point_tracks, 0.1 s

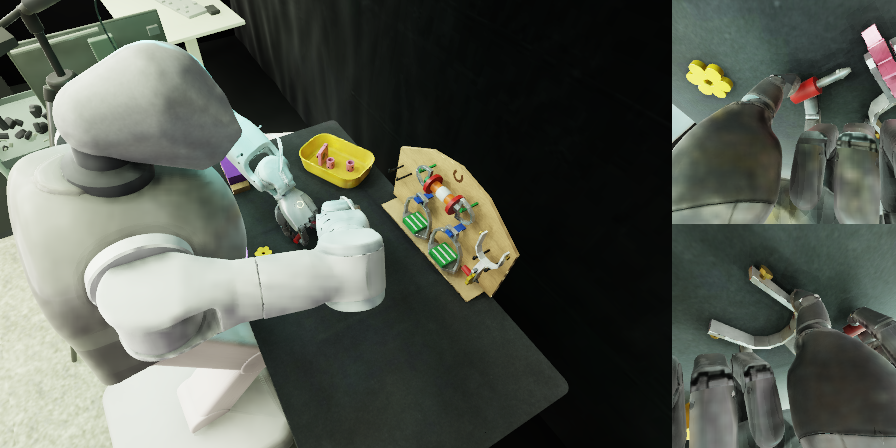R 6 34 1144, 0 64 77, -44 69 -57, 70, tips -59 -57 202, -58 -142 201, -27 -79 96, -7 -82 91, 12 -87 82. L -115 47 1138, -1 63 78, 91 33 -26, 13, tips -47 83 192, -47 106 192, -26 79 97, -7 82 92, 11 86 82. Camera 926, 0 -63 -78
0: (338.1, 208.4, 1.052)
1: (344.3, 224.8, 1.170)
2: (331.1, 246.3, 1.118)
3: (-0.059, -0.057, 0.202)
4: (-0.058, -0.142, 0.201)
5: (-0.027, -0.079, 0.096)
6: (-0.007, -0.082, 0.091)
7: (0.012, -0.087, 0.082)
10: (294.2, 213.5, 1.045)
11: (302.1, 241.9, 1.134)
12: (292.3, 238.0, 1.143)
13: (-0.047, 0.083, 0.192)
14: (-0.047, 0.106, 0.192)
15: (-0.026, 0.079, 0.097)
16: (-0.007, 0.082, 0.092)
17: (0.011, 0.086, 0.082)

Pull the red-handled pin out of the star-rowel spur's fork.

0: (338.1, 208.3, 1.052)
1: (341.2, 229.8, 1.158)
2: (334.3, 241.0, 1.131)
10: (293.8, 215.4, 1.048)
11: (300.0, 242.8, 1.139)
12: (294.1, 240.5, 1.144)
